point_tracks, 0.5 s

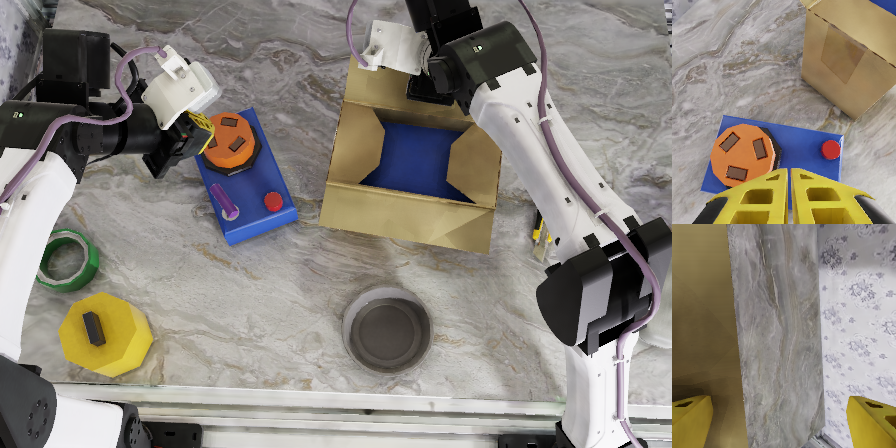R 134 -232 849, 4 -33 94, 15 -93 -33, 69. L -166 -120 793, 60 -13 79, 55 78 -29, 0. Camera 935, -2 -35 -94
0: (447.1, 59.1, 0.735)
1: (428.9, 85.2, 0.863)
2: (442.4, 18.0, 0.834)
10: (121.7, 129.5, 0.698)
11: (208.3, 134.6, 0.790)
12: (200.5, 122.9, 0.796)

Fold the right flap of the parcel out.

0: (452.9, 47.8, 0.713)
1: (432.1, 78.3, 0.841)
2: (447.6, 9.0, 0.813)
10: (121.7, 129.5, 0.698)
11: (208.3, 134.4, 0.790)
12: (200.5, 122.8, 0.796)
